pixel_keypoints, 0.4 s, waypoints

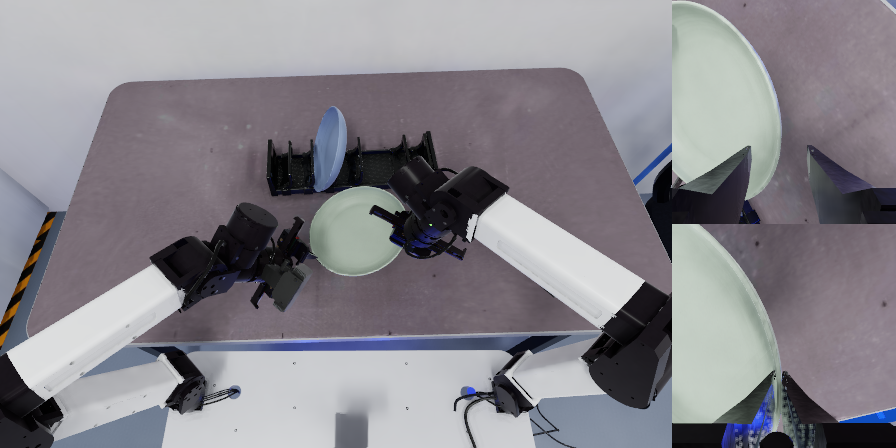R 123 37 735, -17 29 94, 88 47 1, 3. L -53 72 721, 59 9 80, -50 82 27, 35. Camera 818, -2 -49 -87

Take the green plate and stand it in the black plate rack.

R591503500562527500571533500 L434558537474574530487543533
